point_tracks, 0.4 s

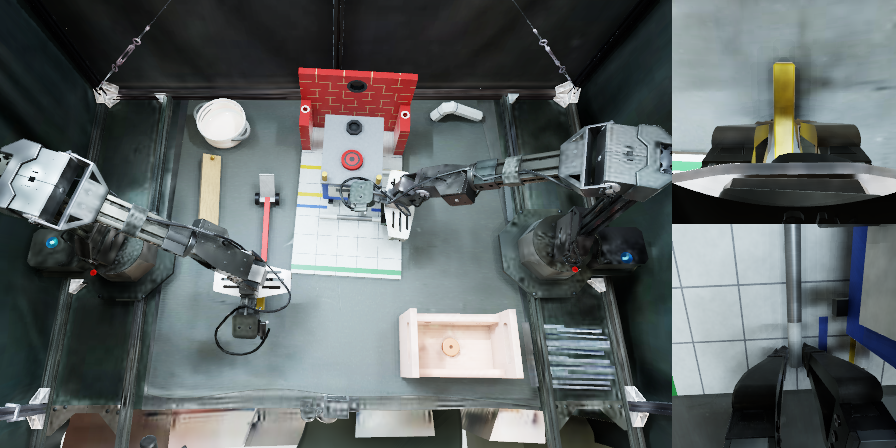R 111 -11 1007, -27 29 92, 8 -94 32, 11. L -163 137 955, -1 33 94, -100 -2 -1, 16. Camera 965, 1 -33 -95
0: (405.7, 201.8, 0.897)
1: (383.8, 225.6, 1.002)
2: (384.4, 212.9, 1.012)
10: (252.6, 274.4, 0.842)
11: (253.5, 286.2, 0.955)
12: (269.9, 286.4, 0.955)

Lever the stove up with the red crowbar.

0: (427.3, 211.6, 0.860)
1: (402.0, 232.9, 0.967)
2: (402.2, 224.4, 0.973)
10: (246.8, 275.0, 0.790)
11: (252.0, 287.6, 0.903)
12: (261.7, 287.8, 0.904)
